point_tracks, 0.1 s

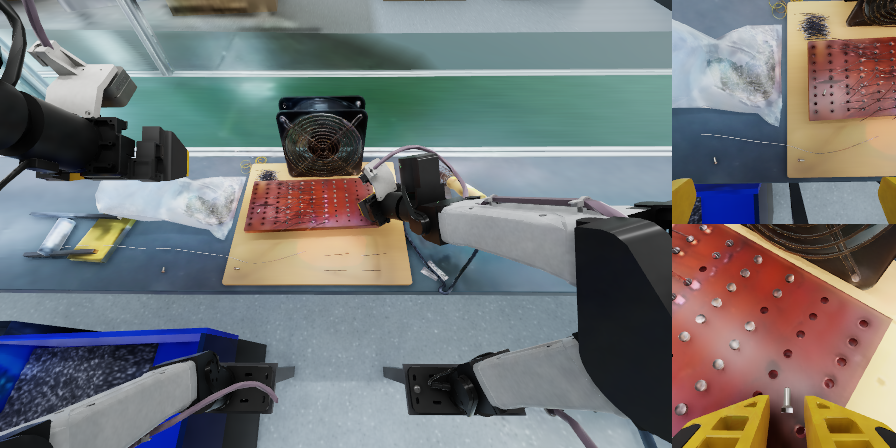R 79 -56 590, -46 -17 87, 78 -54 31, 17. L -270 -80 332, 1 4 100, 100 0 -1, 94. Camera 550, -1 -50 -87
0: (402.1, 206.7, 0.486)
1: (362.4, 205.2, 0.585)
2: (373.3, 197.6, 0.596)
10: (29.7, 129.0, 0.212)
11: (182.2, 166.3, 0.331)
12: (101.2, 166.7, 0.333)

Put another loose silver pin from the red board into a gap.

0: (401.6, 206.9, 0.489)
1: (362.0, 206.2, 0.588)
2: (373.3, 198.4, 0.600)
10: (29.5, 128.9, 0.212)
11: (182.1, 166.1, 0.331)
12: (101.1, 166.5, 0.333)
